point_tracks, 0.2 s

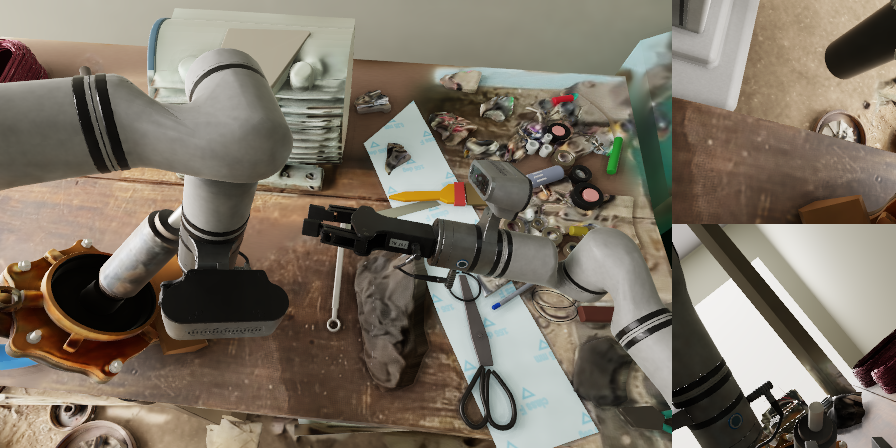R -22 -4 487, -98 -18 1, 9 -40 91, 37. L -176 117 521, -32 60 73, -94 -8 -34, 11. Camera 648, 0 -50 -87
0: (417.4, 238.8, 0.486)
1: (314.2, 230.8, 0.461)
2: (320.3, 211.6, 0.513)
10: (205.9, 266.6, 0.434)
11: (184.3, 316.4, 0.516)
12: (210.2, 316.5, 0.527)

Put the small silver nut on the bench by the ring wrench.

0: (440.9, 236.1, 0.485)
1: (338.9, 227.5, 0.461)
2: (342.7, 208.6, 0.513)
10: (228.3, 262.6, 0.449)
11: (217.3, 309.3, 0.540)
12: (233.0, 309.1, 0.545)
